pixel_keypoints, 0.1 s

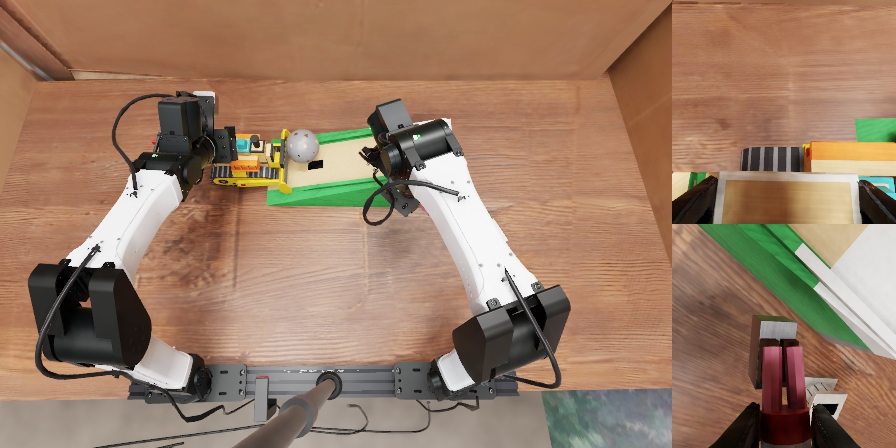R 150 -59 718, 26 11 96, 69 -72 -11, 22. L -253 -185 798, 1 -43 90, 100 1 -1, 63. Camera 850, 0 -33 -95

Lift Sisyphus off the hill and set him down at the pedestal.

R589448484587471485597462486 L362392500391370500372370500
